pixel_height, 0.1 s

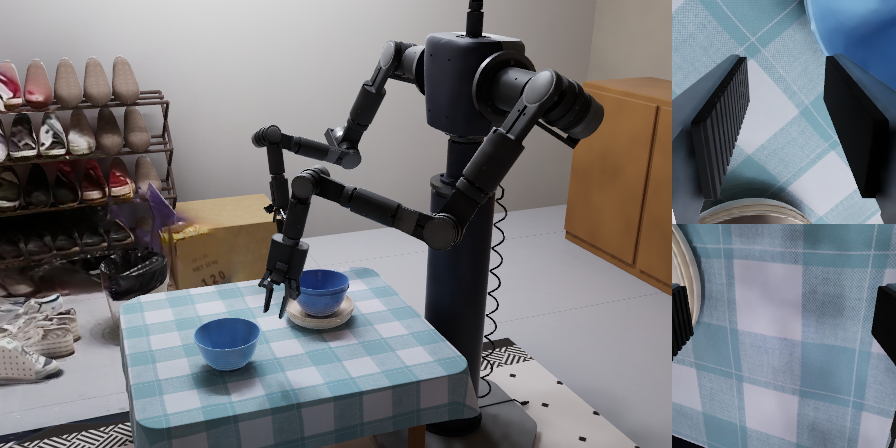R -153 801 2033, 12 93 -35, -32 37 87, 73. L -151 797 1572, -23 97 8, -92 -25 30, 33. Camera 944, 0 34 94, 100 0 0

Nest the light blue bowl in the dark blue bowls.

R286242142500500500502 L264321128500486500502
